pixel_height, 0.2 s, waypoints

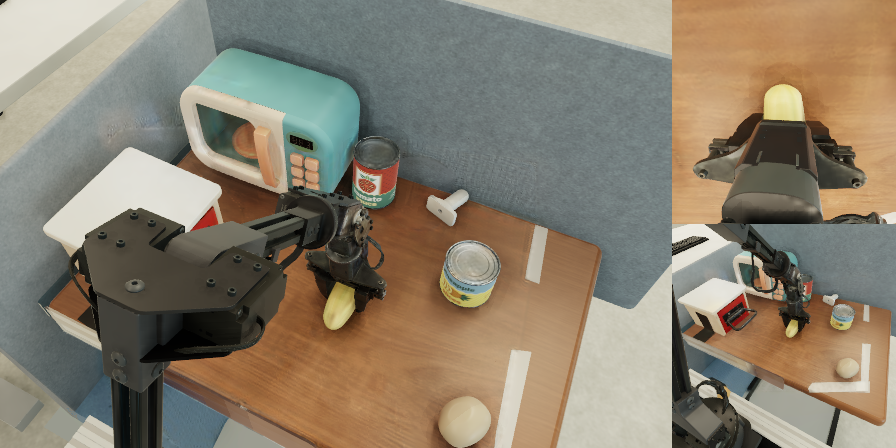R 11 578 347, 0 100 0, 91 0 -41, 33. Camera 596, 0 78 62, 100 0 0

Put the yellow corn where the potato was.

R346295020500500500467
